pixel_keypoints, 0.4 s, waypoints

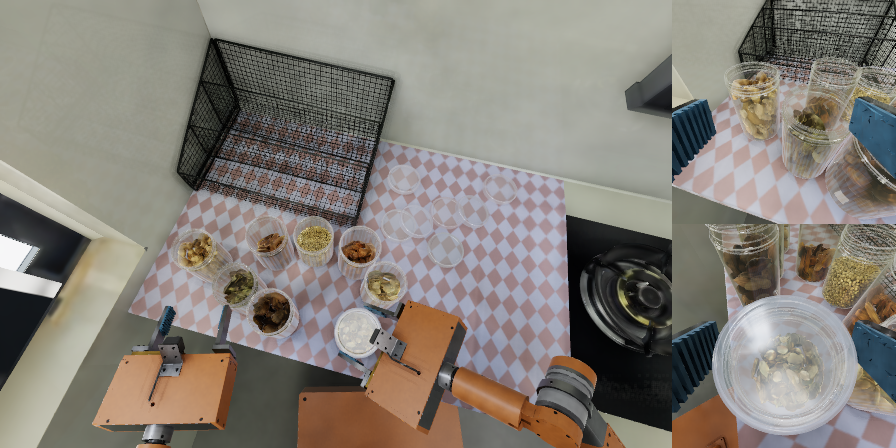R 42 192 544, -68 -11 72, 49 -80 34, 85. L -233 153 516, -1 -72 69, 100 -2 -1, 88. Camera 704, 1 -39 -92

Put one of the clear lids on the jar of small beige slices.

R581706524509706519537622521 L337754500394635500330637500
